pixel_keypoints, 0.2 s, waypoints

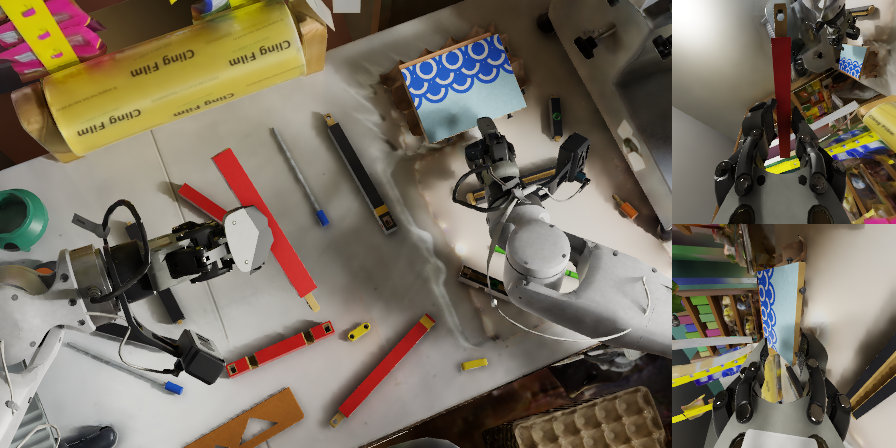R 219 -135 1090, -14 -78 61, 13 60 79, 42. L -79 6 734, 92 -31 24, -29 -13 95, 19. Camera 1063, 0 -30 -95

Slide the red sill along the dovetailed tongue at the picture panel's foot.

R670457503649343502647390505 L304567500420507491424512510
